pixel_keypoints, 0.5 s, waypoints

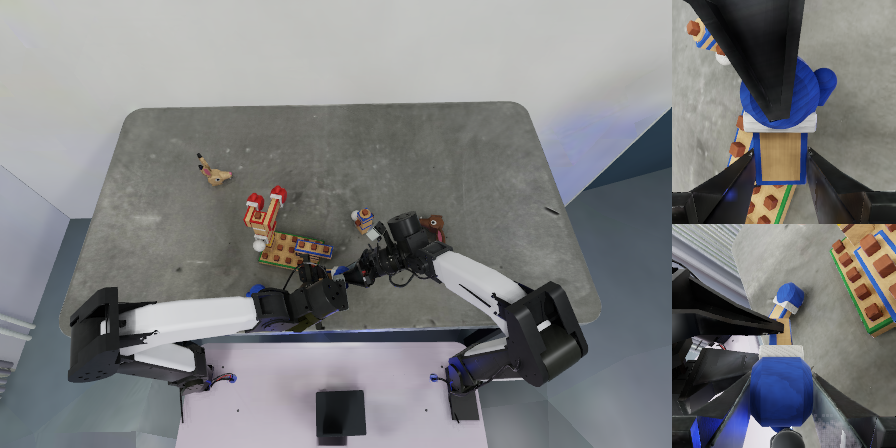R 14 117 837, -90 31 32, 26 -23 94, 34. L -30 125 841, 25 -24 94, 15 97 21, 31. Camera 918, 0 -48 -88

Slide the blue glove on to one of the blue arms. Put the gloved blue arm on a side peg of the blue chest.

R556555500506579520509574481 L470615500488587496486575503
